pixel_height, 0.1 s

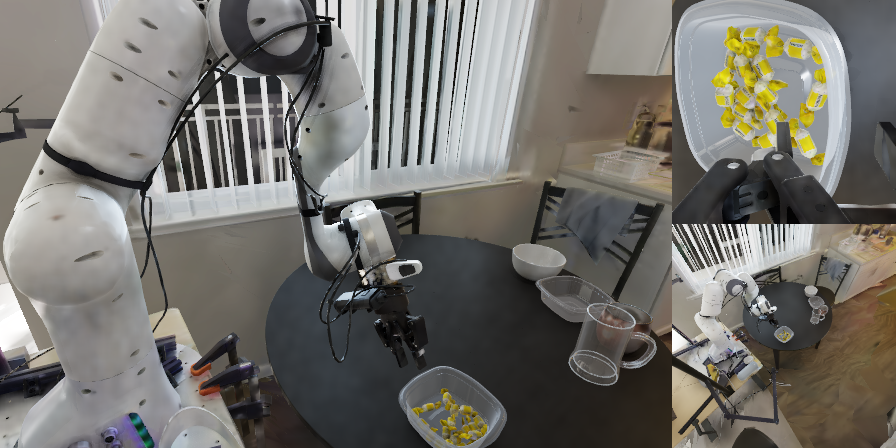R 158 561 574, 33 82 -46, -49 57 66, 51. Camera 652, 0 40 92, 100 0 0

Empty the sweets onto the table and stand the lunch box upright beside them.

R419378054500500500499
